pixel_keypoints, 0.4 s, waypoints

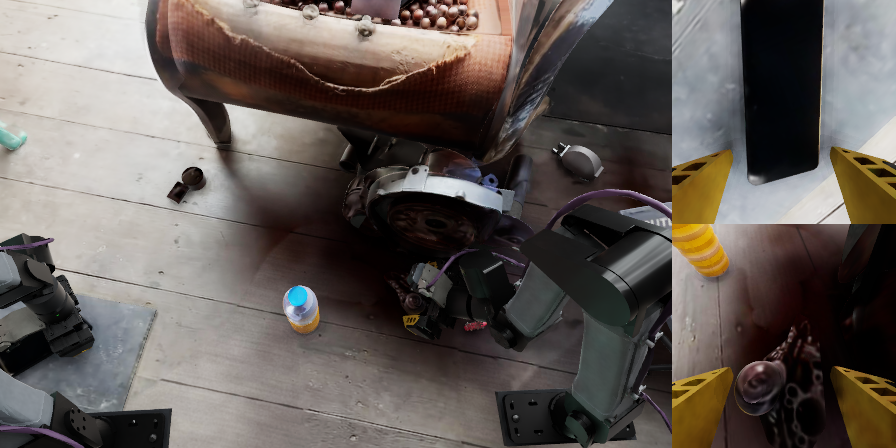R 165 147 825, -63 2 77, 40 -84 36, 93. L -538 200 814, -27 51 81, -59 -76 28, 93. Camera 867, 2 -36 -93

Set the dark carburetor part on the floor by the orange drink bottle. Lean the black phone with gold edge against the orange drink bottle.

R633619503572644506591571504 L217619499224614501245685499
